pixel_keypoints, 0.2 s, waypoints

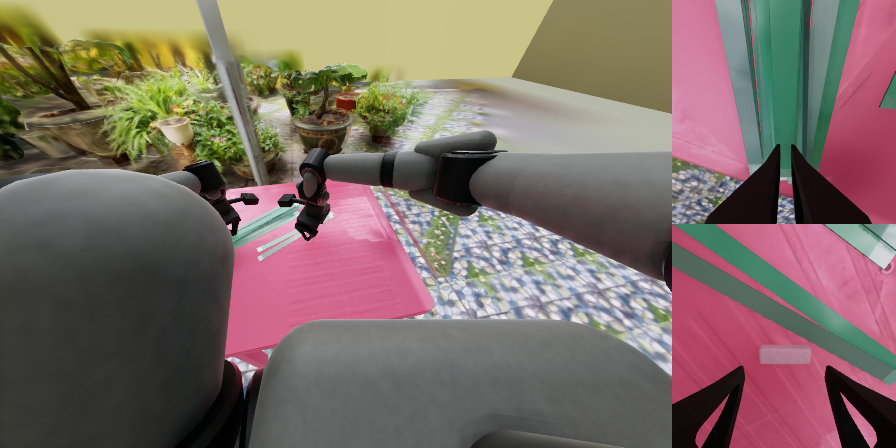R -79 20 614, -17 64 75, 34 -68 65, 69. L -337 26 613, -1 70 72, 68 53 -51, 9. Base. Camera 500, 1 -69 -73

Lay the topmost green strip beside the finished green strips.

R479471501471523506481497496 L381469500400516496395507504 B500500500
